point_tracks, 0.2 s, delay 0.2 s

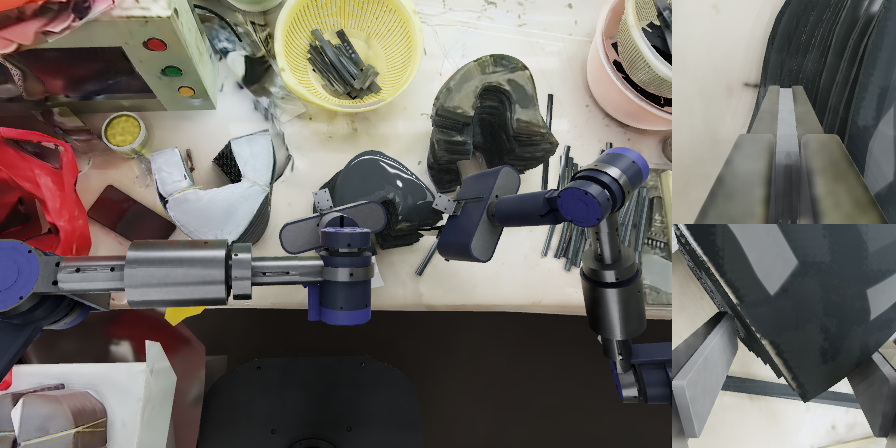R 180 -9 782, -38 5 92, 43 -87 22, 44. L -21 -7 773, -10 -7 99, 96 -26 8, 0. Camera 845, 2 -25 -97
0: (474.6, 215.0, 0.671)
1: (424.4, 234.3, 0.775)
2: (437.1, 204.9, 0.789)
10: (330.7, 225.3, 0.654)
11: (330.0, 219.1, 0.774)
12: (319.7, 221.9, 0.772)

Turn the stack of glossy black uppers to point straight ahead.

0: (471.7, 227.9, 0.666)
1: (420.9, 241.7, 0.771)
2: (436.6, 214.4, 0.784)
10: (333.9, 219.3, 0.656)
11: (332.4, 214.3, 0.775)
12: (322.0, 216.3, 0.774)
